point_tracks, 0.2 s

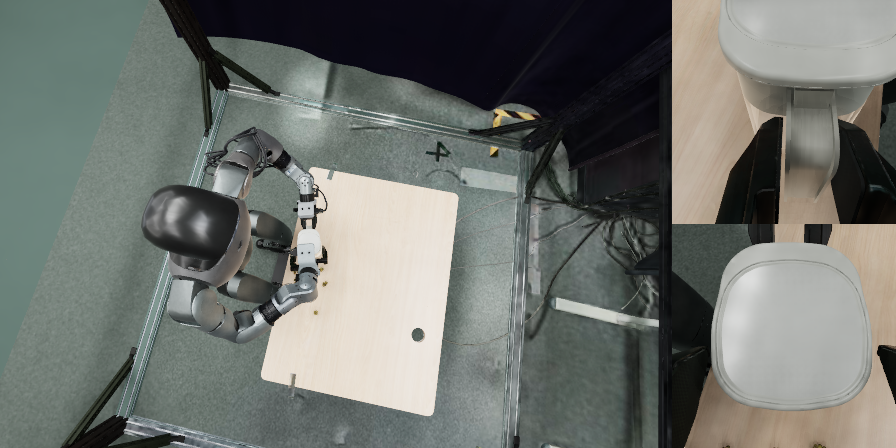R -86 83 905, -4 -58 81, 100 -4 2, 82. L -91 22 956, 4 94 33, -100 4 -1, 20. Camera 1043, 0 -20 -98
0: (308.2, 276.5, 0.808)
1: (294.0, 250.1, 0.904)
2: (325.2, 248.7, 0.906)
10: (307.0, 196.4, 0.916)
11: (303.7, 230.8, 0.955)
12: (315.3, 230.3, 0.956)

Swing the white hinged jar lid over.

0: (307.8, 273.8, 0.816)
1: (294.0, 248.4, 0.913)
2: (324.7, 246.8, 0.915)
10: (307.0, 196.4, 0.916)
11: (306.5, 230.6, 0.955)
12: (312.3, 230.4, 0.956)
